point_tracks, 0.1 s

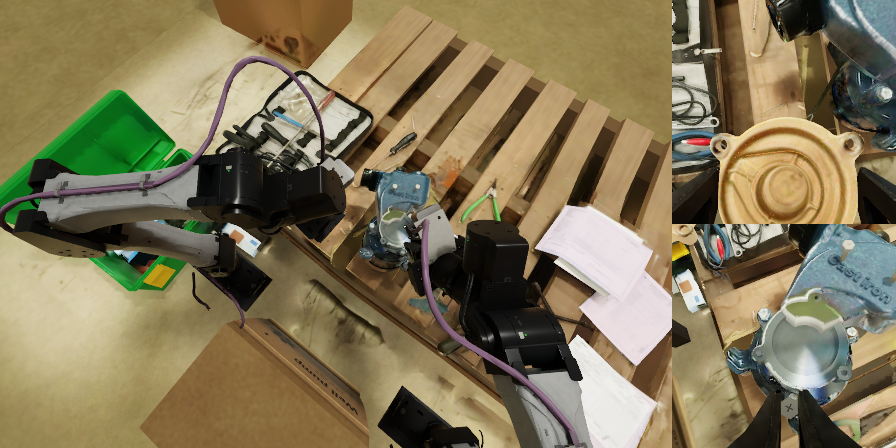R 141 40 538, -32 -33 89, 89 -44 16, 8. L -26 -38 569, 36 -9 93, 69 70 -20, 70. Camera 768, 0 -32 -95
0: (456.9, 278.0, 0.431)
1: (405.6, 249.3, 0.535)
2: (418.5, 242.4, 0.540)
10: (291.8, 206.4, 0.458)
11: (338.6, 220.5, 0.560)
12: (307.3, 188.9, 0.578)

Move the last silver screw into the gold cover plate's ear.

0: (483.1, 292.5, 0.415)
1: (431.7, 260.5, 0.525)
2: (441.6, 256.6, 0.528)
10: (312.2, 209.5, 0.450)
11: (356.2, 220.1, 0.551)
12: (327.2, 192.1, 0.568)
